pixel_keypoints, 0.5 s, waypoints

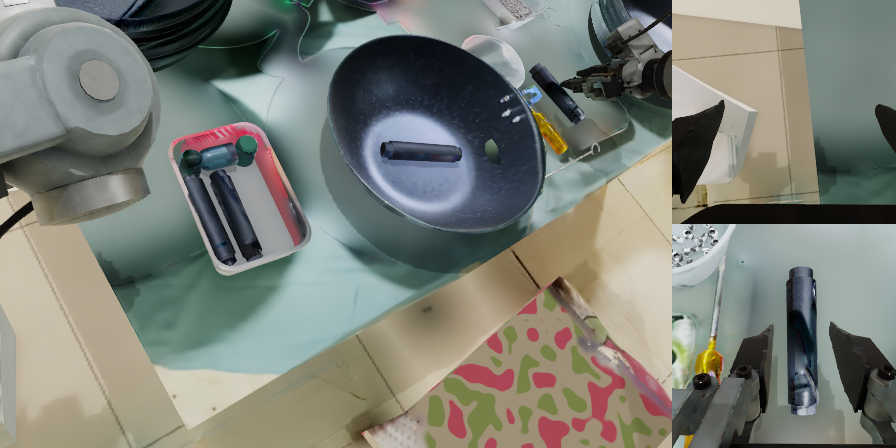R 389 -237 1012, -43 -17 89, 81 -51 29, 35. L -277 -53 582, -46 4 89, 85 -28 45, 92. Camera 701, 30 -45 -84

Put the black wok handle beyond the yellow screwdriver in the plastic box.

R789291528719303526740284524 L216389500272395502144440499
